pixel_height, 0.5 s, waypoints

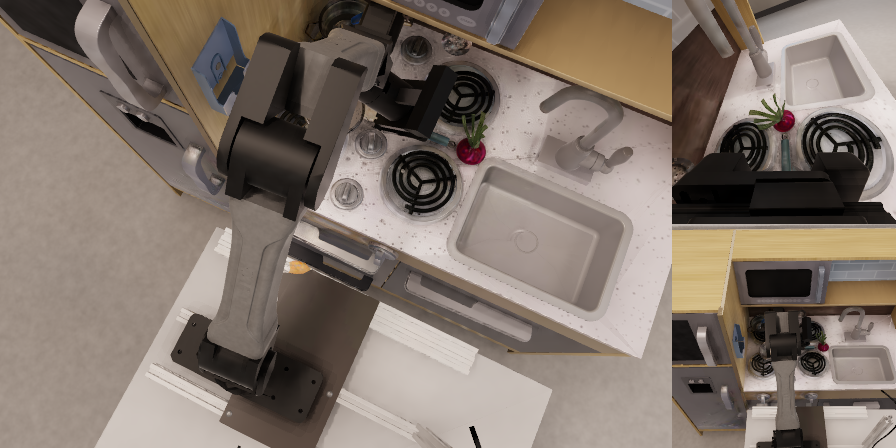R 136 790 354, 74 65 -17, -41 25 -88, 30. Camera 813, 0 97 23, 100 0 0

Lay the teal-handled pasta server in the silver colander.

R419127019499500501501
